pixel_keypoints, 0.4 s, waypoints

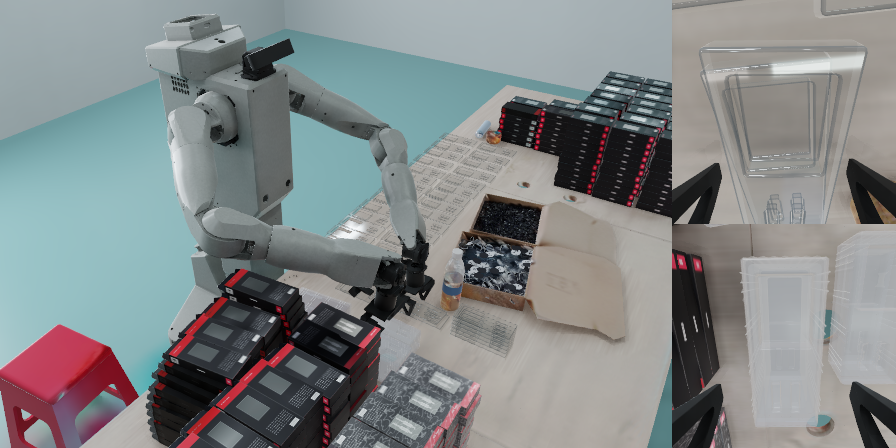R 122 283 1632, -9 78 62, 58 -46 67, 89. L 256 260 1907, 8 85 52, 63 -44 63, 89. Camera 1326, 0 -83 -56

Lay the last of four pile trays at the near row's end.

R550607500532671498555635501 L579576499589607500569635497
